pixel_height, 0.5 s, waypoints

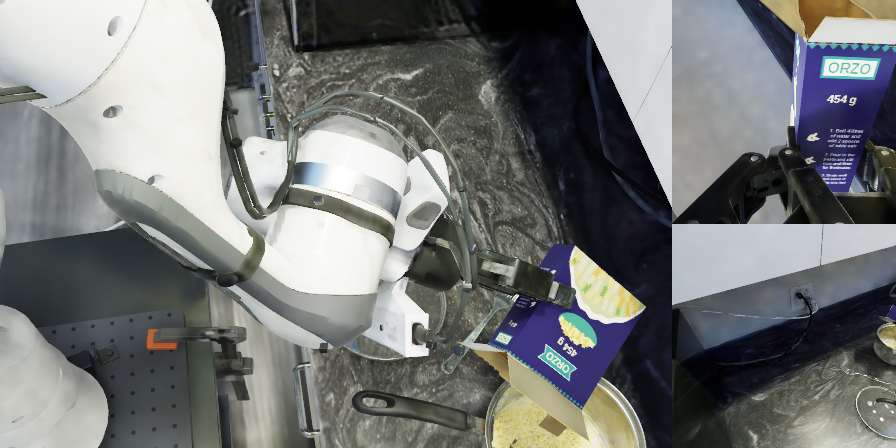R 218 696 354, 90 42 -13, -29 80 53, 40. Camera 943, 0 85 53, 100 0 0

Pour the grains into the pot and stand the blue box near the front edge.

R466204309419459507460
